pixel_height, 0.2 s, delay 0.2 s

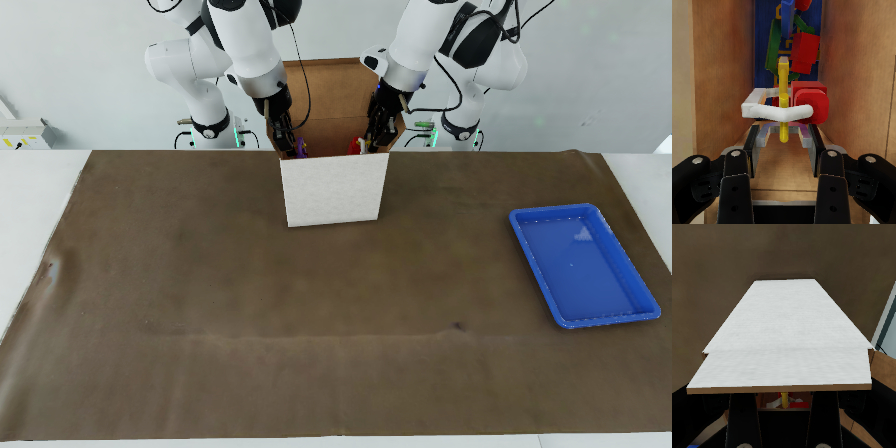R -89 637 670, 21 98 2, -9 0 100, 41. L 97 643 693, -25 97 -4, -15 0 99, 41. Camera 876, 2 82 58, 100 -2 0

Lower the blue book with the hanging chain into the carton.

R292147230500496500460 L369143226500503501460
